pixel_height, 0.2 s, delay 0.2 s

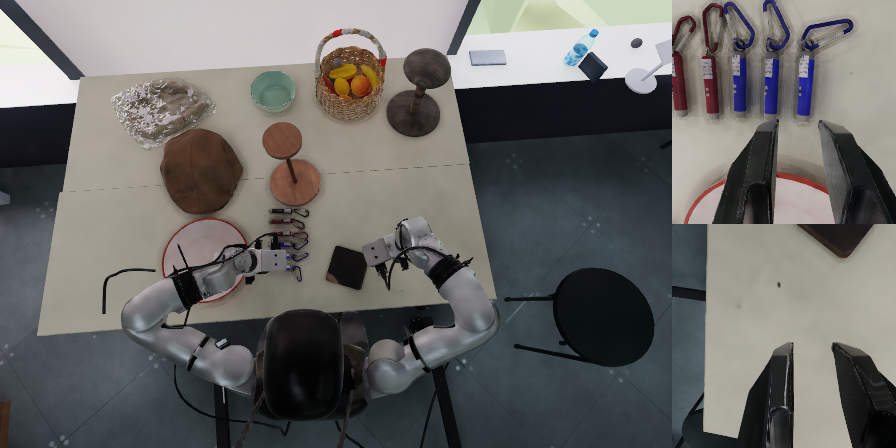R 146 857 190, -8 100 -4, -31 1 95, 22. L -163 898 178, 29 94 18, 4 17 -98, 22. Camera 989, 1 95 30, 100 -1 0

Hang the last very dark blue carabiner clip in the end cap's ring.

R395255132500500500501 L262257113478500496501
